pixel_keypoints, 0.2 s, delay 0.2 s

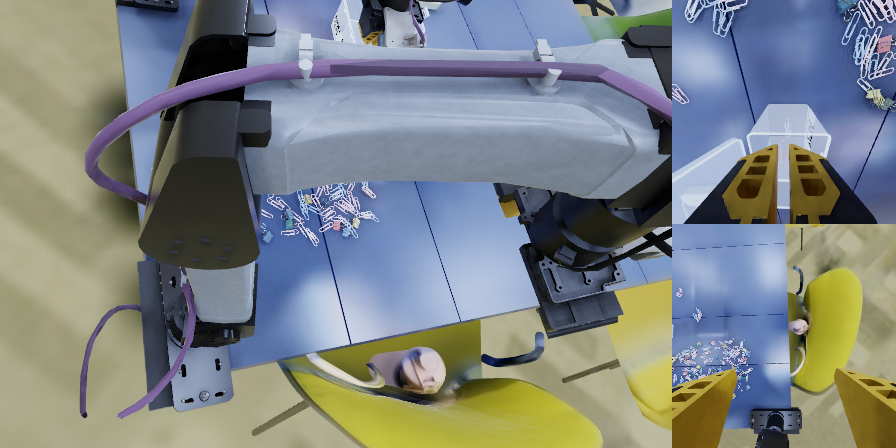R 191 34 455, 7 32 95, 21 92 -33, 93. L 65 -333 850, -36 40 84, -92 1 -39, 7. Camera 626, 38 -40 -84

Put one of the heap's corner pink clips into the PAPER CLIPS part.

R750491500 L564149510526226509536228507
